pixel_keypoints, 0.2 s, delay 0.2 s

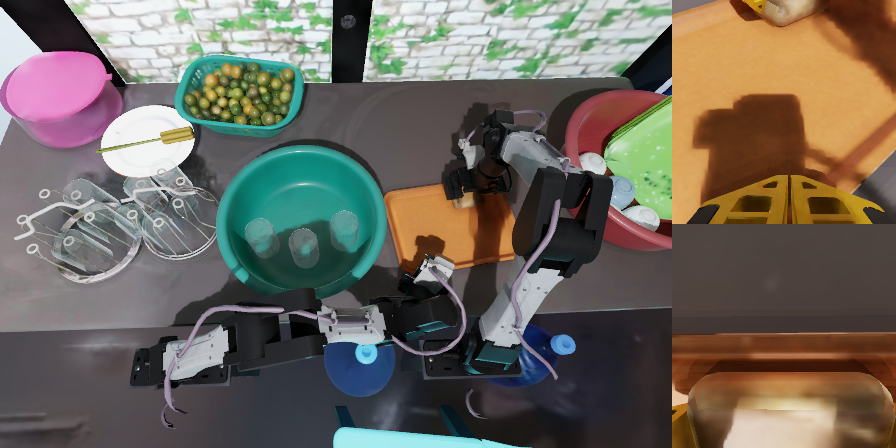R 335 -79 904, -3 34 94, 99 -13 8, 75. L 221 100 821, 46 -57 68, 87 46 -20, 0. Camera 823, 0 -39 -92

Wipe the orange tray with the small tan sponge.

R667420503635456504655452500 L574625526592575529585569528
